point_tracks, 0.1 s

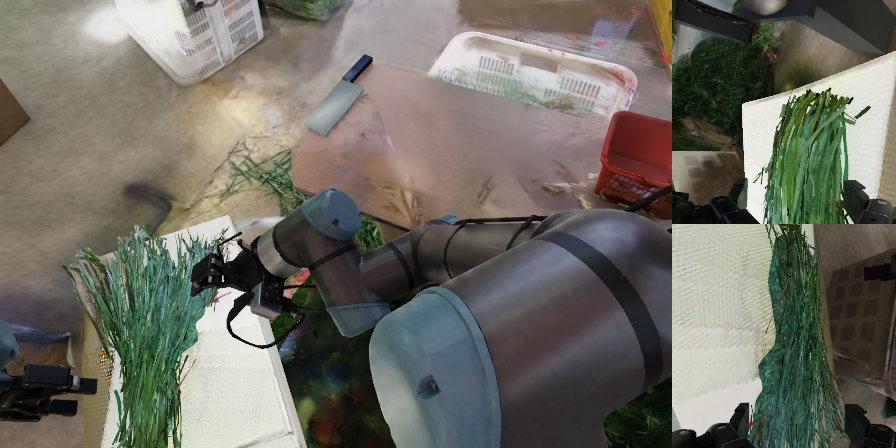R -204 125 898, -67 45 59, -74 -38 -55, 78. L -386 267 816, 76 26 59, -62 57 54, 78. Camera 853, -9 -59 -81
0: (256.3, 269.8, 0.827)
1: (239.5, 306.8, 0.924)
2: (189.2, 288.9, 0.871)
10: (-4.9, 392.1, 0.745)
11: (73.4, 409.8, 0.842)
12: (96.3, 384.8, 0.789)

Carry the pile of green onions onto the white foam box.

done
